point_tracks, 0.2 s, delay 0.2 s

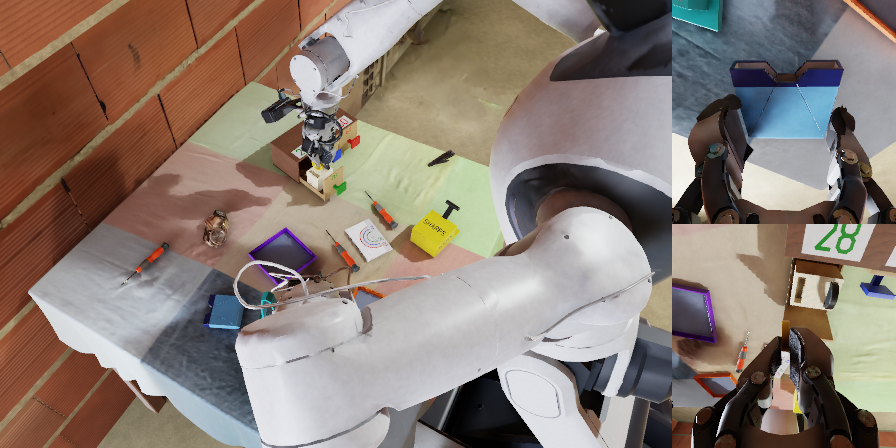R -40 -140 1166, -7 63 77, 60 -59 54, 6. L -28 244 948, -1 45 89, 100 -7 5, 69. Camera 969, 0 -60 -80
0: (320.7, 117.3, 1.073)
1: (314.3, 163.4, 1.159)
2: (321.7, 157.1, 1.173)
10: (319.0, 344.3, 0.840)
11: (345.0, 358.7, 0.950)
12: (295.4, 362.9, 0.946)

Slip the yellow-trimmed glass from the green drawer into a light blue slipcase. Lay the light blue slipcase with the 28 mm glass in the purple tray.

0: (327.0, 114.2, 1.050)
1: (321.1, 164.9, 1.126)
2: (325.5, 160.1, 1.140)
10: (323.1, 324.5, 0.863)
11: (337.3, 328.8, 0.979)
12: (311.3, 330.3, 0.978)
